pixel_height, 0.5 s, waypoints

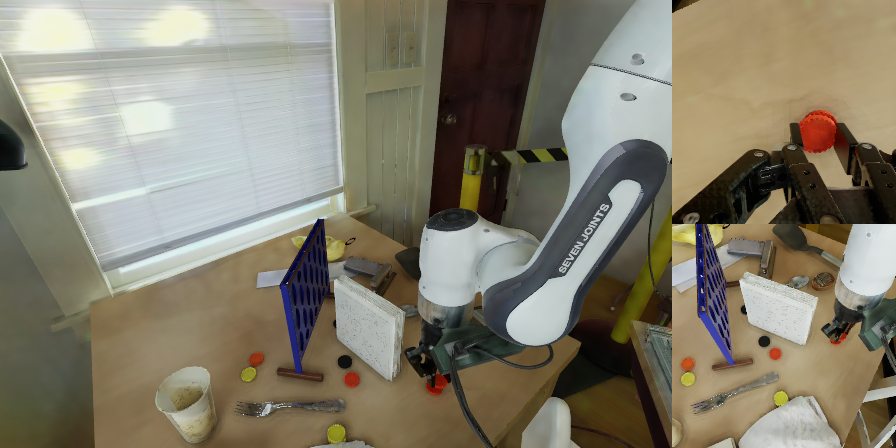R 161 566 416, 3 100 0, -97 2 -24, 30. Camera 601, -3 47 88, 100 7 0

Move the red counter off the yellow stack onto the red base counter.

R434378028500500503470
